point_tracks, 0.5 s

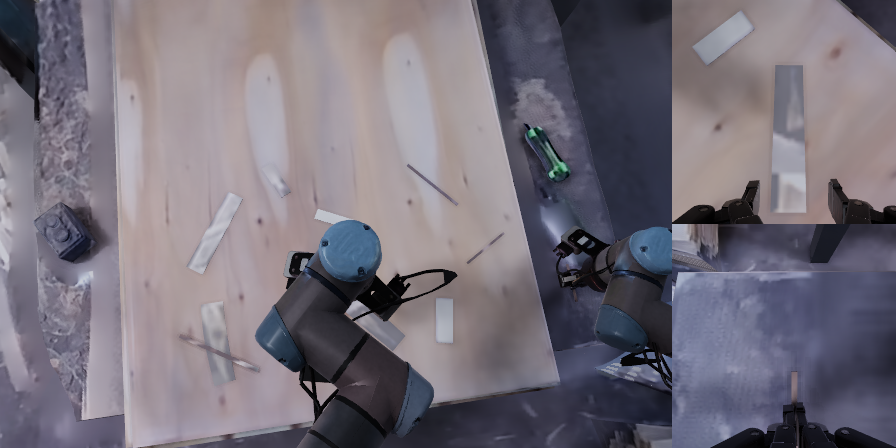R 504 124 1112, 0 27 96, -99 13 -3, 3. L 19 115 934, 0 27 96, -66 72 -20, 58. Camera 1141, 0 -27 -96
0: (601.8, 272.4, 0.997)
1: (579.7, 281.8, 1.113)
2: (568.9, 283.3, 1.112)
10: (348.4, 277.3, 0.819)
11: (332.3, 305.6, 0.926)
12: (361.4, 272.6, 0.942)

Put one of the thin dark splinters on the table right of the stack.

0: (597.5, 274.0, 1.014)
1: (575.3, 283.2, 1.130)
2: (566.3, 284.5, 1.129)
10: (349.3, 276.6, 0.820)
11: (333.3, 305.0, 0.928)
12: (362.3, 272.0, 0.944)
